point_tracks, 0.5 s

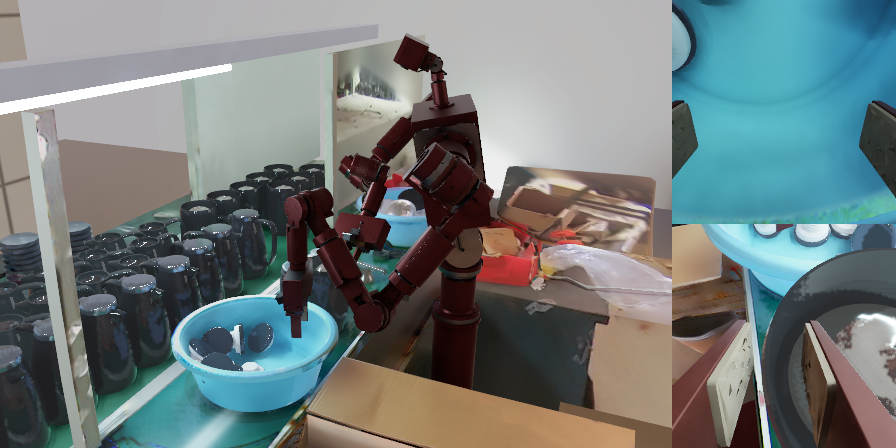R 26 109 1637, -37 86 -34, -82 -14 55, 22. L -85 234 1475, 1 95 32, 13 -32 94, 74. Camera 859, 0 -94 -34
0: (362.7, 226.1, 1.678)
1: (352.8, 267.3, 1.626)
2: (339.5, 264.6, 1.649)
10: (298.2, 276.7, 1.436)
11: (303.3, 314.7, 1.519)
12: (296.0, 333.7, 1.430)

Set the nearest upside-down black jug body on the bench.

0: (372.9, 198.5, 1.695)
1: (367.0, 239.1, 1.636)
2: (346.6, 235.5, 1.671)
10: (298.2, 276.7, 1.436)
11: (303.3, 314.8, 1.518)
12: (296.0, 333.6, 1.431)
